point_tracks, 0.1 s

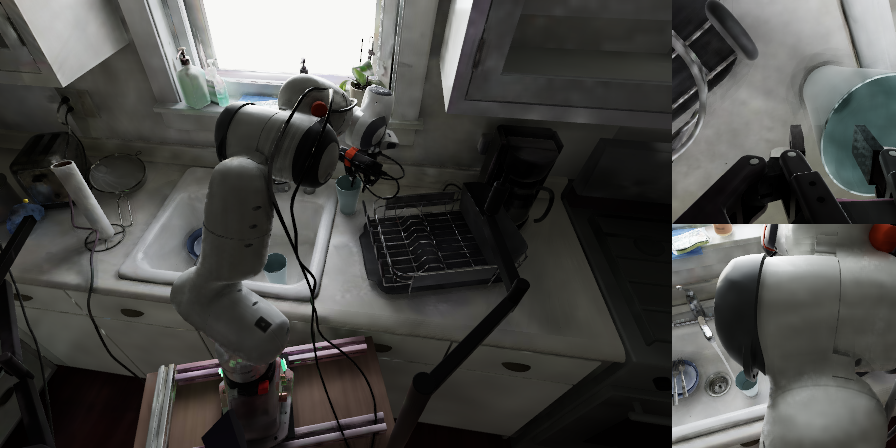R 76 -126 1203, -12 66 74, -86 -45 26, 38. Camera 1094, 0 -70 -72
0: (365.3, 157.4, 1.113)
1: (366.6, 189.8, 1.195)
2: (351.4, 182.5, 1.210)

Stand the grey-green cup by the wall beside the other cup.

0: (365.4, 161.2, 1.120)
1: (366.9, 192.4, 1.204)
2: (352.5, 185.9, 1.217)
